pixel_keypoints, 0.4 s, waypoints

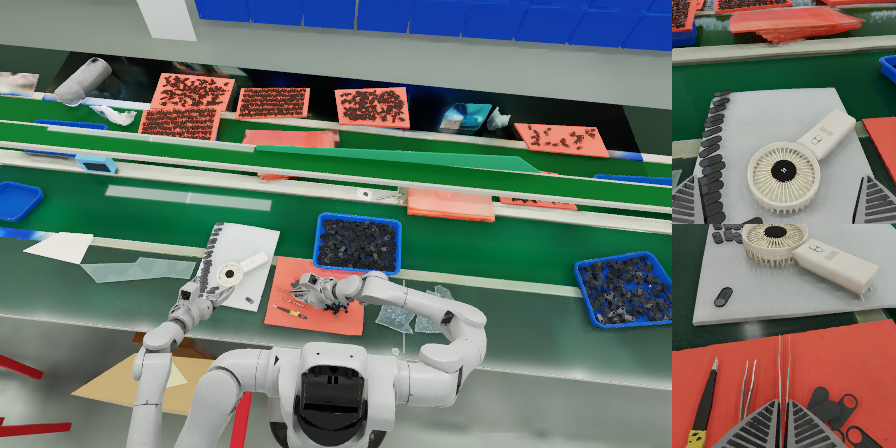R -147 251 1456, -64 16 75, 33 -82 46, 5. L -410 202 1353, 17 -36 92, 97 22 -9, 119. Camera 1424, 3 -49 -87

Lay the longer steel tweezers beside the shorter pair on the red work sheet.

R480602501458611499461597503 L363618500400597500360581500
